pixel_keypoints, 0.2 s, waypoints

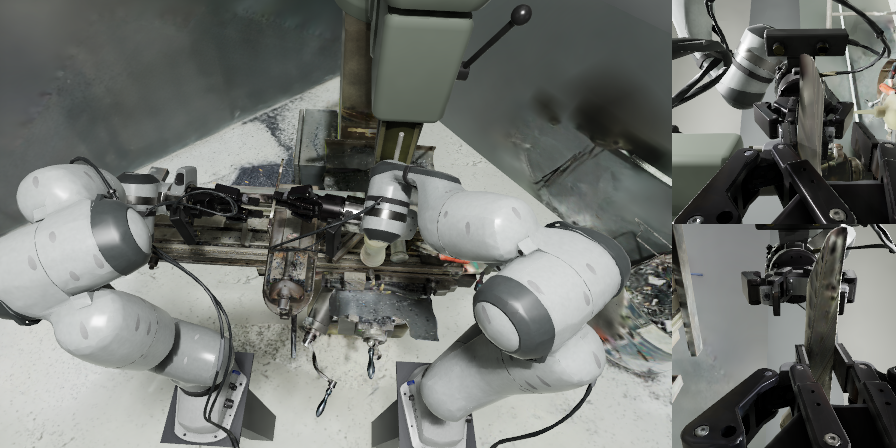R -144 -63 945, -98 -20 10, 3 -54 -84, 25. L -197 -40 935, 99 11 -8, 1 53 85, 50. Camera 1118, 2 -54 -84

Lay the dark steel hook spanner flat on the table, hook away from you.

R489476501444466490443459512 L378469500426488500421464499
